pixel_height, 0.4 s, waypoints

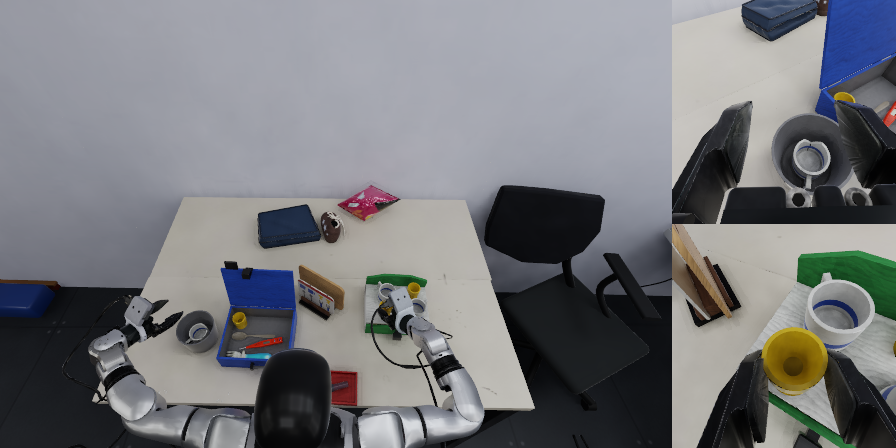R 156 893 457, -40 57 71, 88 3 47, 38. L -425 827 417, 49 37 79, 85 0 -53, 57. Camera 1008, 1 75 66, 100 -1 0

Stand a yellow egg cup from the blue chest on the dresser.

R388305120504502500487 L172309181500500500499
